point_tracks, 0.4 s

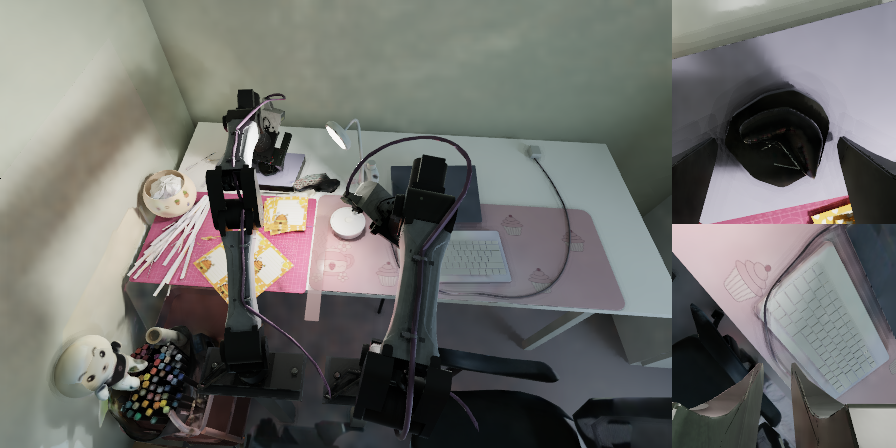R 140 36 757, -14 12 98, 56 -81 18, 19. L -203 -185 1091, 16 8 98, 95 27 -18, 84. Camera 856, 1 -56 -83
0: (425.1, 236.0, 0.639)
1: (398.1, 248.7, 0.753)
2: (407.9, 233.5, 0.761)
10: (253.5, 151.3, 0.973)
11: (284.6, 166.8, 1.082)
12: (253.1, 158.4, 1.101)

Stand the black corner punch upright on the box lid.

0: (425.1, 236.0, 0.639)
1: (397.9, 248.9, 0.754)
2: (407.9, 233.2, 0.761)
10: (242.6, 144.5, 0.879)
11: (278.0, 159.4, 0.990)
12: (243.2, 149.1, 1.006)
